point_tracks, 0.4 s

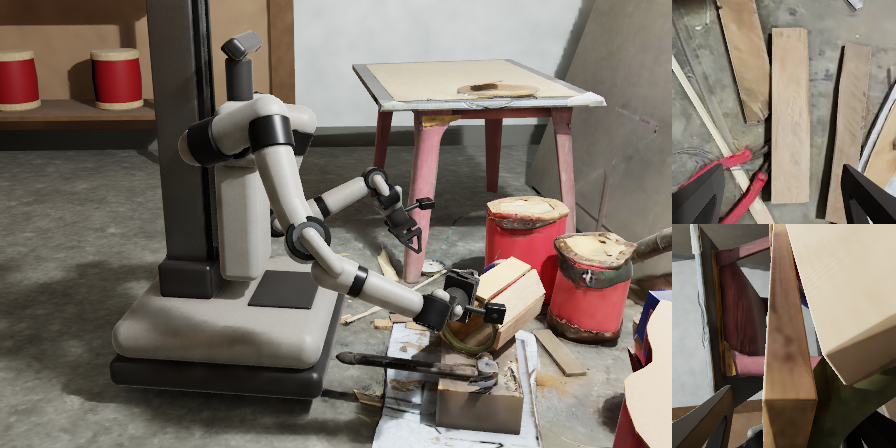R 304 135 1651, 49 -32 81, -12 90 42, 53. L 218 61 2049, 48 76 43, 29 33 -90, 61. Base. Camera 957, 0 -94 -34
0: (451.1, 305.1, 1.553)
1: (473.2, 269.5, 1.636)
2: (466.9, 297.3, 1.666)
10: (394.6, 212.9, 1.996)
11: (419.3, 250.8, 2.012)
12: (408.2, 240.6, 2.085)
base: (0.000, 0.000, 0.000)

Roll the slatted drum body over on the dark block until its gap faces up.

0: (439.8, 311.5, 1.525)
1: (462.1, 274.7, 1.609)
2: (457.3, 303.7, 1.638)
10: (394.6, 212.9, 1.996)
11: (419.4, 250.9, 2.012)
12: (408.2, 240.6, 2.085)
base: (0.000, 0.000, -0.002)
